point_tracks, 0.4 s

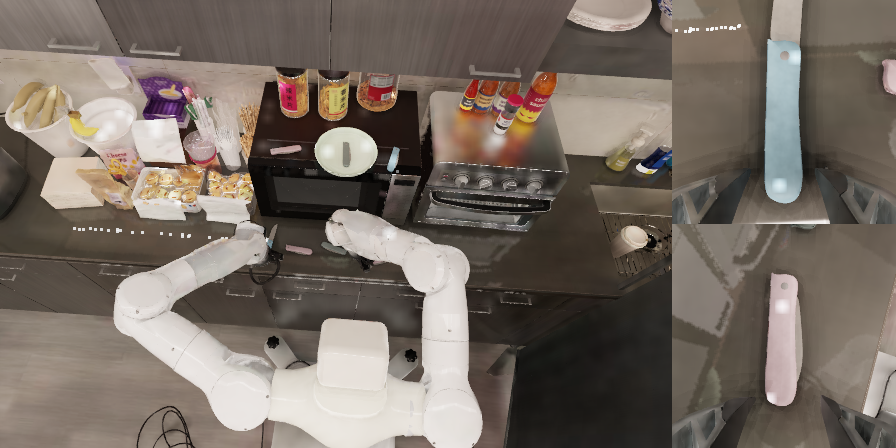R 108 118 1296, 31 41 86, 22 85 -49, 37. L -236 119 1312, 0 25 97, 99 12 -4, 37. Camera 1216, 2 -50 -87
0: (359.4, 246.4, 1.193)
1: (366.6, 252.0, 1.310)
2: (371.0, 267.4, 1.282)
10: (258.4, 253.2, 1.196)
11: (273.8, 260.7, 1.311)
12: (257.0, 258.6, 1.313)

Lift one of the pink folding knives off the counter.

0: (360.2, 248.4, 1.209)
1: (367.2, 253.5, 1.326)
2: (371.6, 269.1, 1.297)
10: (258.3, 253.2, 1.196)
11: (273.9, 260.7, 1.311)
12: (256.9, 258.6, 1.313)
